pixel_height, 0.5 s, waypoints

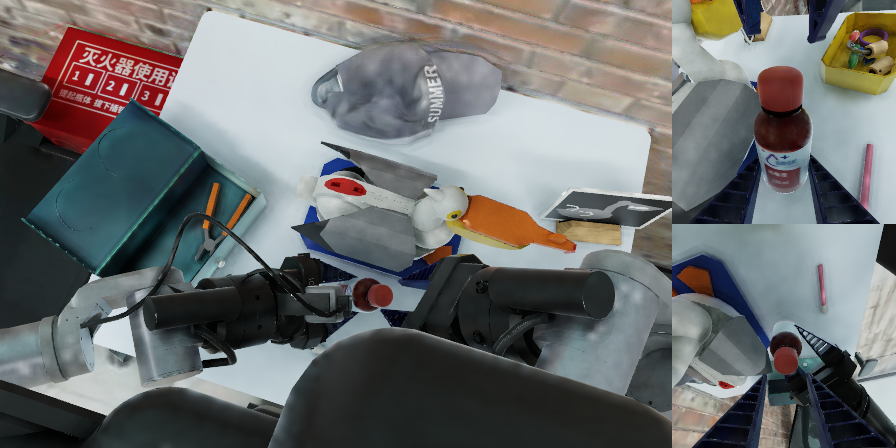R 76 696 90, -42 89 17, -53 -9 -84, 42. L 24 794 108, 80 57 18, 7 21 -97, 45. Camera 872, 0 97 26, 100 0 0

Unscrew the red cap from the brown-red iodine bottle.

R383297147498500499501 L353295077500500500455
